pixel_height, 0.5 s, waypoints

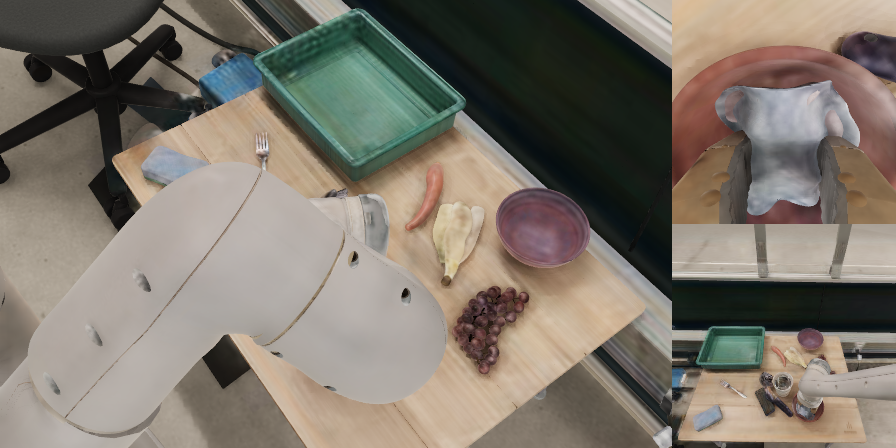R 7 1013 499, 0 100 -1, -6 1 100, 59. Camera 1046, 1 82 57, 100 -1 0

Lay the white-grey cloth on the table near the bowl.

R337317080501500499480
